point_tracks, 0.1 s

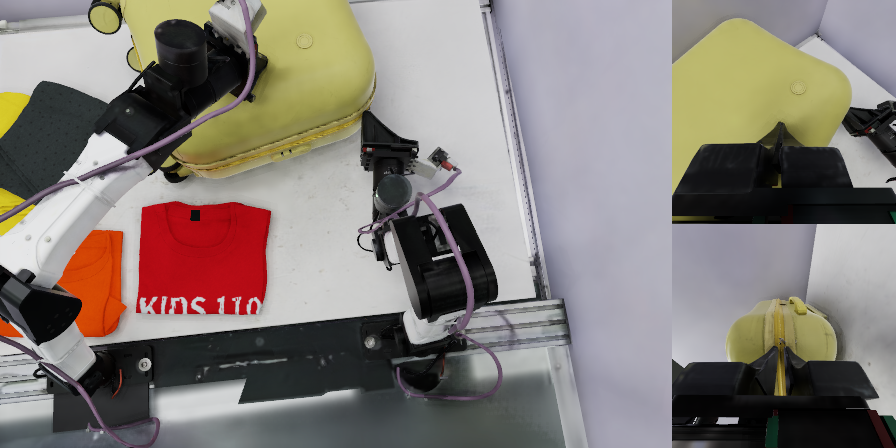R 64 -197 818, 3 -97 24, -2 24 97, 9. L -118 -265 697, 52 -66 54, 83 55 -12, 0. Camera 885, 0 -20 -98
0: (369.1, 179.8, 0.789)
1: (370.8, 115.9, 0.804)
2: (369.4, 123.2, 0.832)
10: (212.3, 96.9, 0.633)
11: (267.5, 62.2, 0.696)
12: (257.5, 55.9, 0.699)

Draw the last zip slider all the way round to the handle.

0: (379.4, 163.1, 0.796)
1: (372.1, 101.2, 0.815)
2: (371.0, 109.0, 0.842)
10: (215.9, 105.7, 0.650)
11: (268.8, 76.5, 0.723)
12: (259.2, 70.4, 0.725)
